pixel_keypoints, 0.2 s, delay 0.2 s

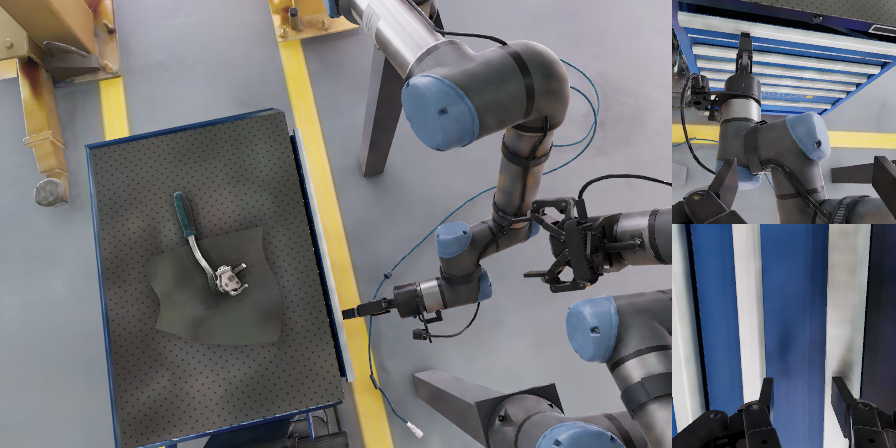R 29 208 1062, -96 25 14, -20 -19 -96, 42. L 315 40 788, -55 12 83, -21 -98 -1, 88. Camera 995, 0 -23 -97

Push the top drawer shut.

R556618500509635503503635496 L753526500
